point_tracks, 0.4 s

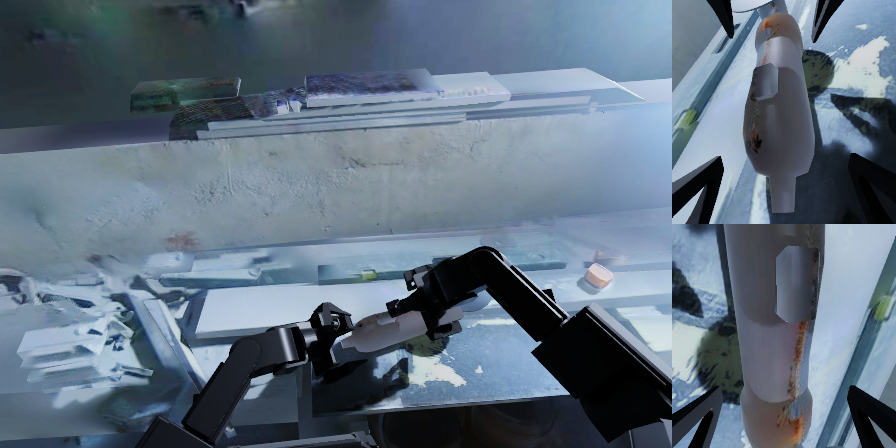R 175 176 813, -17 48 86, -31 -86 41, 92. L 35 230 794, 79 6 61, 31 83 -47, 92. Camera 782, -4 -76 -65
0: (445.1, 290.4, 0.709)
1: (432.5, 336.3, 0.789)
2: (410.9, 284.6, 0.836)
10: (303.1, 346.4, 0.720)
11: (362.7, 366.4, 0.767)
12: (344.4, 312.6, 0.820)

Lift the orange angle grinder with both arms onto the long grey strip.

0: (439.0, 299.3, 0.732)
1: (426.8, 344.3, 0.810)
2: (406.1, 293.9, 0.858)
10: (312.8, 344.4, 0.738)
11: (370.3, 363.6, 0.786)
12: (351.8, 311.4, 0.838)
